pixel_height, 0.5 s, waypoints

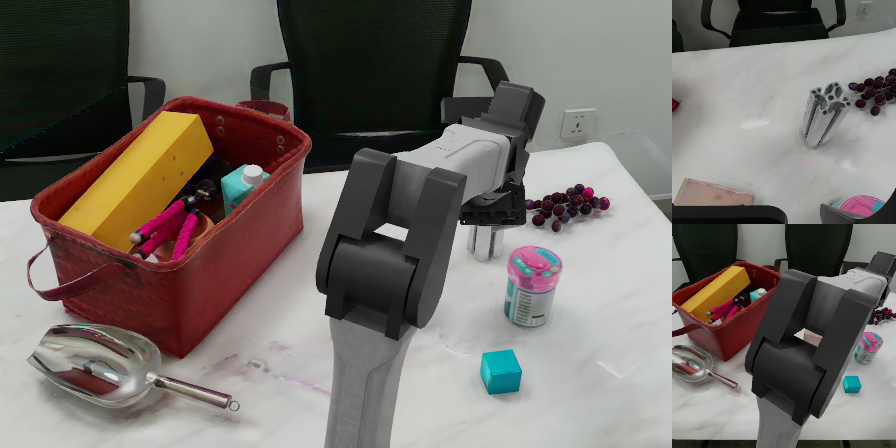R 172 681 896, -4 69 72, 100 1 5, 66. Camera 821, 0 60 80, 100 0 0

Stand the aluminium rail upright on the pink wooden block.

R516195148506465501499
